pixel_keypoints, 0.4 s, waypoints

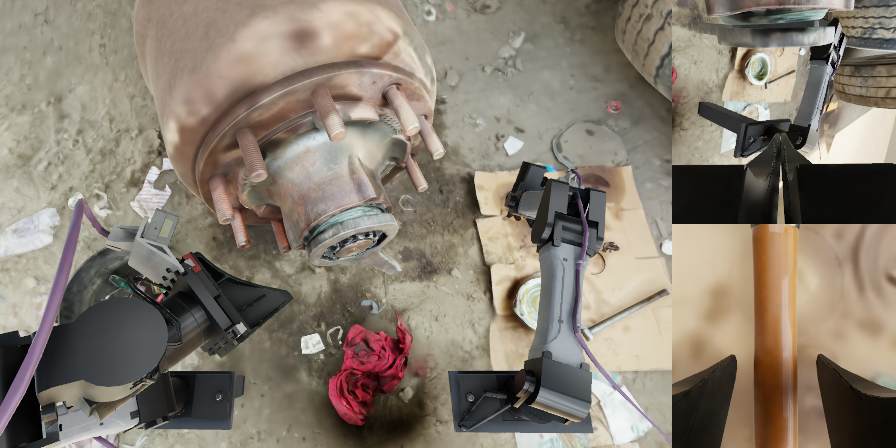R 597 -44 1066, 80 0 61, 28 88 -37, 60. L -67 83 417, 58 -40 71, 52 -48 -70, 0. Camera 1060, -7 -34 -94

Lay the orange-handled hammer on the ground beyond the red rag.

R682473501694458501708493501 L352710496446602498439611498
